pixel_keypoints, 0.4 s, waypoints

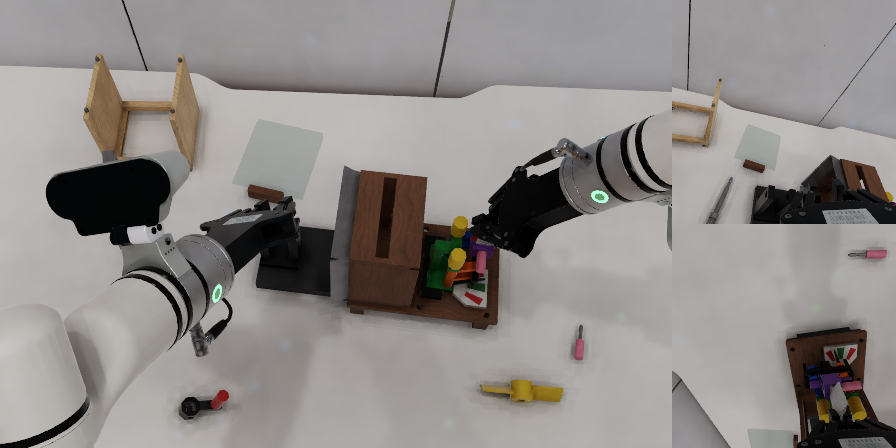R 149 3 727, -49 27 83, -23 88 -42, 6. L -58 -13 669, 32 -33 89, 92 -11 -38, 20. Camera 776, 0 -46 -89

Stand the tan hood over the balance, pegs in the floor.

R731443504644487501641512504 L333483526409422529368428524
